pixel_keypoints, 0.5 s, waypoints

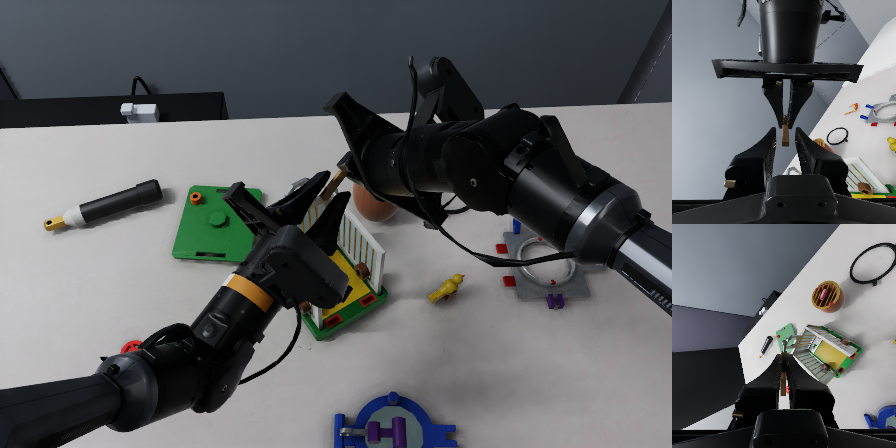R 19 -63 616, -46 -9 89, 63 67 39, 7. L -8 -31 608, 52 -75 40, 65 66 39, 24. Camera 719, 0 -59 -81

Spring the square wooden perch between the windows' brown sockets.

R584410500512401502524420498 L401646472485524476453478473
